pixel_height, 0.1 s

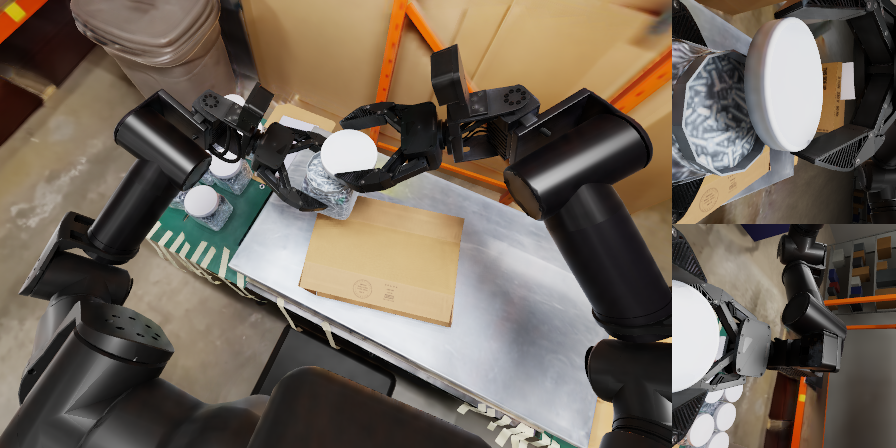R 1 443 278, -90 42 8, 9 0 100, 90. L 4 536 262, 85 40 -33, -36 0 -93, 92. Camera 914, 0 94 33, 100 0 0

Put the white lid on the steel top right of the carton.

R369168470501509500460 L309206373500502501460
